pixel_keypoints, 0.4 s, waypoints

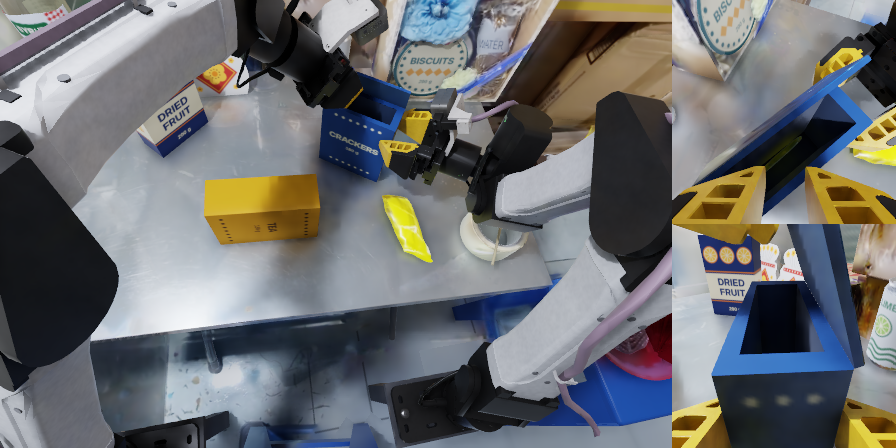R 91 -143 560, -90 -40 18, 44 -80 41, 46. L 15 -195 489, 59 3 81, 47 80 -37, 19. Camera 551, 9 -41 -91

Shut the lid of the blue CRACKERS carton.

R629409500550385503563348496 L480196432539260463516233458
